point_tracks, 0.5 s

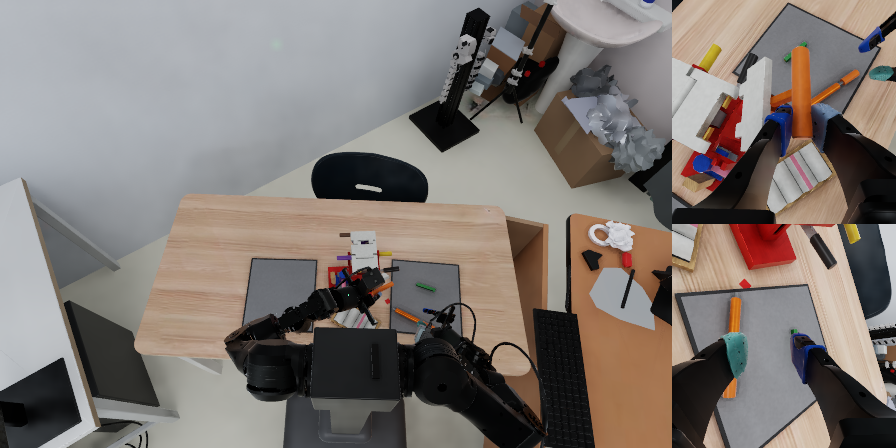R 247 265 1120, -44 -37 82, 35 -91 -23, 28. L 108 183 1071, 71 -2 70, 45 78 -44, 12. Camera 1246, -2 -47 -88
0: (452.7, 344.7, 1.022)
1: (420.3, 325.5, 1.125)
2: (427.2, 310.8, 1.114)
10: (345.2, 298.6, 0.987)
11: (379.3, 297.1, 1.063)
12: (373.4, 286.8, 1.078)

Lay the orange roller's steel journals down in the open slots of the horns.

0: (462.8, 336.7, 1.038)
1: (429.8, 330.1, 1.144)
2: (436.4, 314.0, 1.148)
10: (340.9, 304.4, 1.000)
11: (373.0, 294.3, 1.081)
12: (370.3, 287.3, 1.084)
